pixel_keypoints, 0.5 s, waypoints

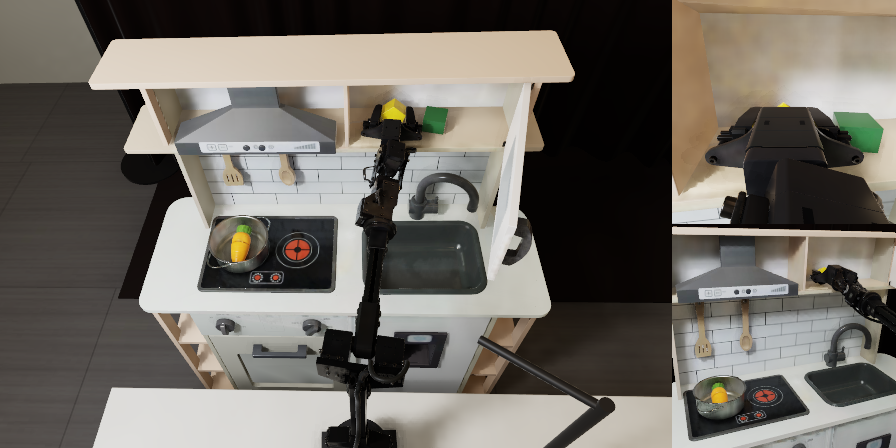R 98 -187 826, 14 -82 56, 99 9 -12, 40. Camera 831, -4 -62 -79

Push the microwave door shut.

R559515390539418402584421403
